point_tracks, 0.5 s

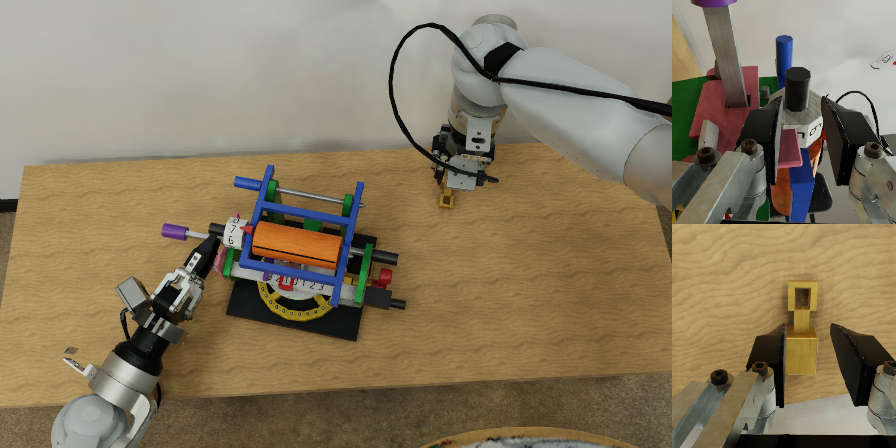R 185 -69 1059, 0 43 90, -99 -15 7, 33. L -173 28 913, 50 -84 22, -4 -28 -96, 28. Camera 1214, 0 -41 -91
0: (463.2, 141.9, 0.950)
1: (466.1, 184.2, 1.057)
2: (433.8, 179.4, 1.061)
10: (164.9, 318.3, 0.886)
11: (208.6, 239.3, 0.890)
12: (216.3, 247.9, 0.936)

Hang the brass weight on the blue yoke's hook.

0: (462.6, 147.5, 0.971)
1: (465.2, 188.5, 1.078)
2: (434.1, 183.5, 1.082)
10: (152.4, 336.8, 0.881)
11: (196.3, 257.1, 0.886)
12: (204.3, 265.1, 0.932)
